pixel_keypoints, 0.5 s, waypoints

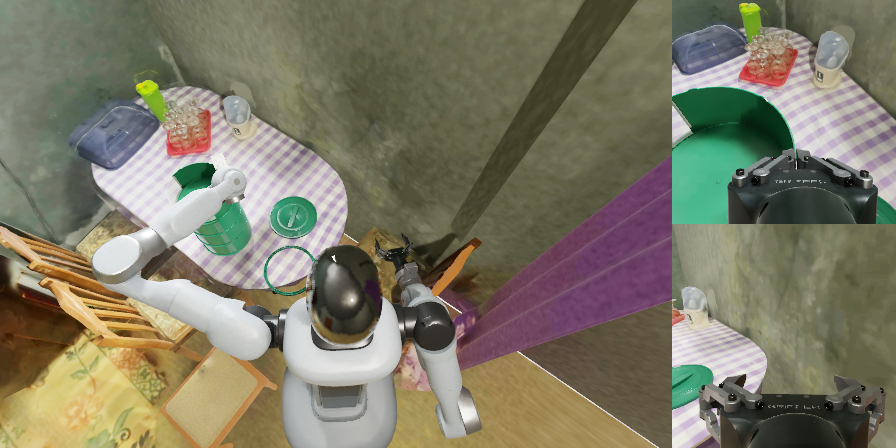R 204 44 1389, -21 -70 68, 98 -17 13, 102. L -403 -177 1313, -31 -21 93, 90 -38 21, 4. Camera 1470, 1 -47 -88

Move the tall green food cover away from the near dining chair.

L392430494392424493389425495
